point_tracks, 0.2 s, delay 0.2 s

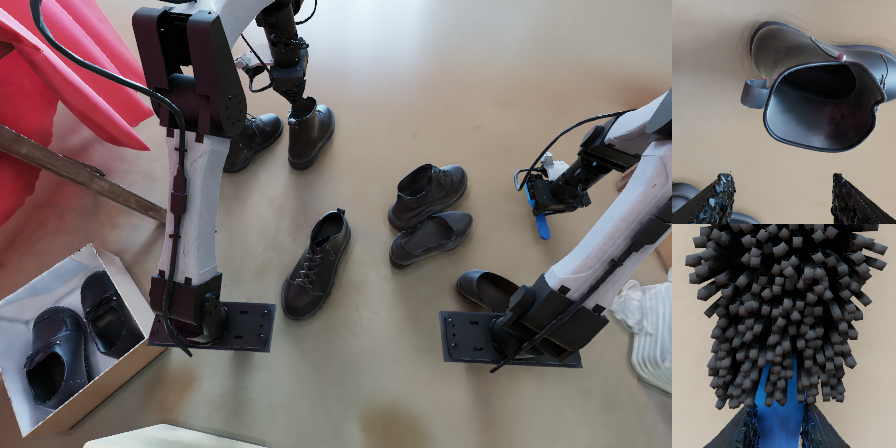R 512 -32 742, 6 45 89, 100 1 -7, 22. L -89 -295 668, 7 36 93, 4 -93 36, 50. Camera 705, -4 -46 -89
0: (572.5, 183.8, 0.635)
1: (532.3, 211.1, 0.744)
2: (549.9, 211.2, 0.741)
10: (284.2, 43.1, 0.557)
11: (297.8, 81.0, 0.681)
12: (294.9, 104.9, 0.656)

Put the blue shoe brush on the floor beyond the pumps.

0: (569.9, 189.7, 0.641)
1: (534.4, 216.7, 0.748)
2: (542.7, 216.9, 0.747)
10: (284.3, 44.0, 0.558)
11: (297.6, 82.1, 0.682)
12: (294.7, 105.9, 0.656)
